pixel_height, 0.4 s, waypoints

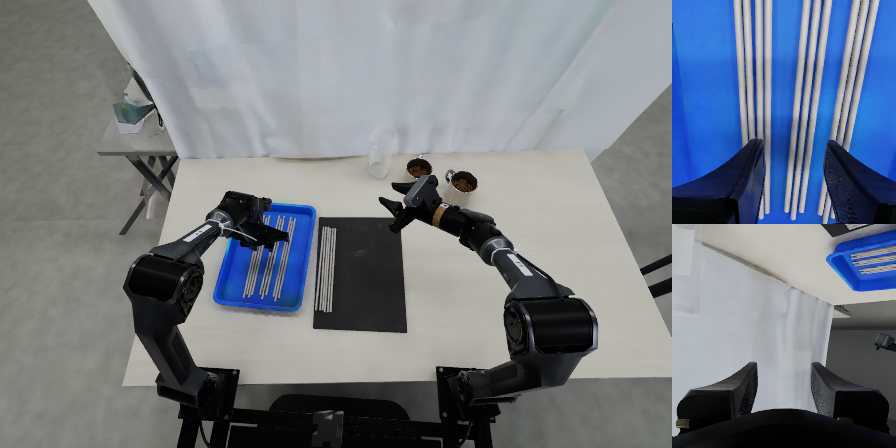R 116 691 456, -68 36 64, -65 9 -75, 43. L -220 852 395, 1 100 1, 100 -1 -8, 39. Camera 928, -2 88 48, 100 2 0

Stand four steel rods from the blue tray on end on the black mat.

R391194237500500500501 L254251036497501501501
